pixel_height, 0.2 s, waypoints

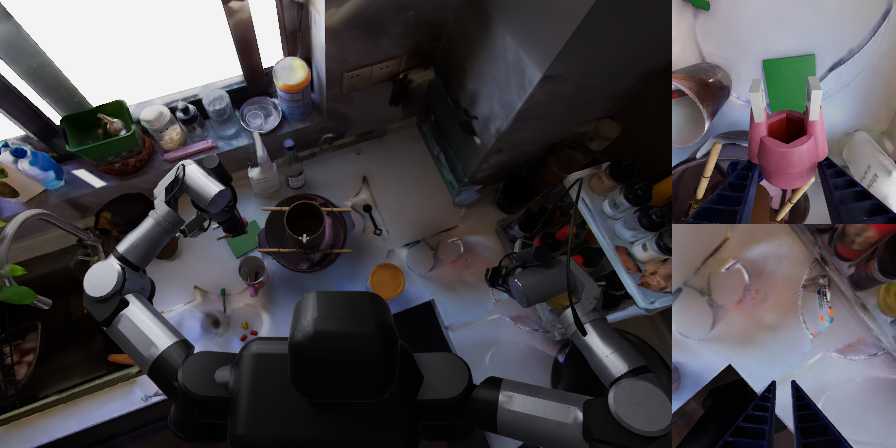R 442 1060 217, 9 97 24, 94 0 -34, 16. L -256 1097 396, 5 100 2, -47 0 88, 52. Camera 1263, 1 94 34, 100 -2 0

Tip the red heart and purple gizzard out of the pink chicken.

R500285203500500500501 L241224208500506502470
